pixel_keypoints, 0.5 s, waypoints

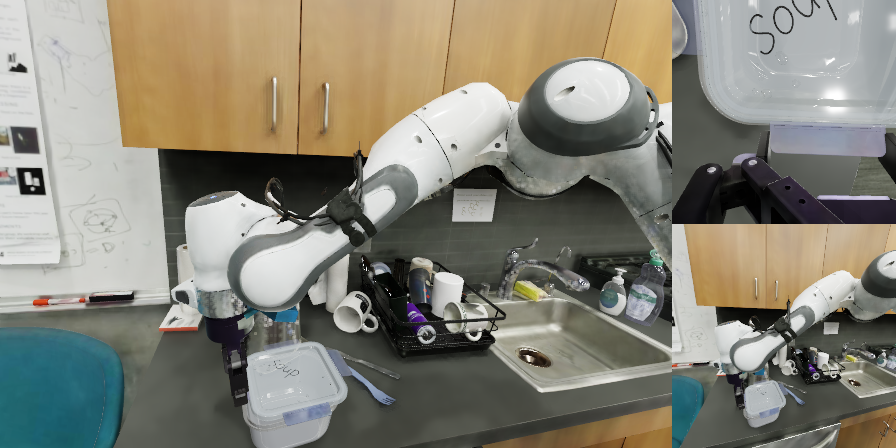R -172 284 575, 1 95 32, 38 30 -88, 77. Camera 670, 6 -96 -26

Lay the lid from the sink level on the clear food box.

R390661515396727484398762547
